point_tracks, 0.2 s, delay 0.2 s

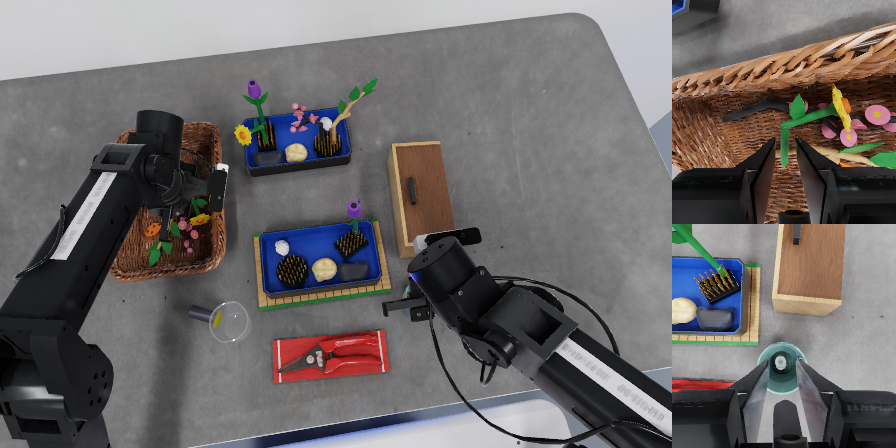R 141 90 633, -6 -6 100, 99 -15 5, 24. L -275 -53 762, -14 7 99, -12 99 -8, 19. Camera 743, 0 -36 -93
0: (460.3, 306.3, 0.513)
1: (417.2, 287.9, 0.632)
2: (446.3, 283.2, 0.634)
10: (163.1, 183.6, 0.644)
11: (179.1, 205.3, 0.761)
12: (182.3, 183.5, 0.764)

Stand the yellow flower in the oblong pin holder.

0: (460.4, 306.4, 0.514)
1: (416.9, 288.0, 0.632)
2: (446.6, 283.1, 0.634)
10: (165.4, 184.7, 0.655)
11: (181.6, 205.0, 0.772)
12: (184.6, 184.7, 0.775)
